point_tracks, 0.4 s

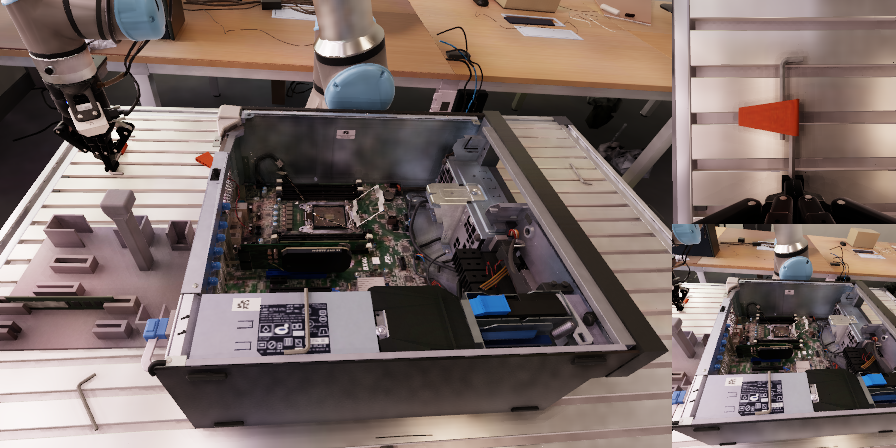R -428 -116 712, -7 69 72, 100 0 9, 3. Camera 484, 7 -68 -73
0: (84.3, 105.1, 0.626)
1: (104.1, 163.0, 0.711)
2: (116.8, 163.2, 0.713)

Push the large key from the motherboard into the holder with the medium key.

0: (86.9, 101.5, 0.634)
1: (107.0, 159.2, 0.720)
2: (118.0, 159.4, 0.721)
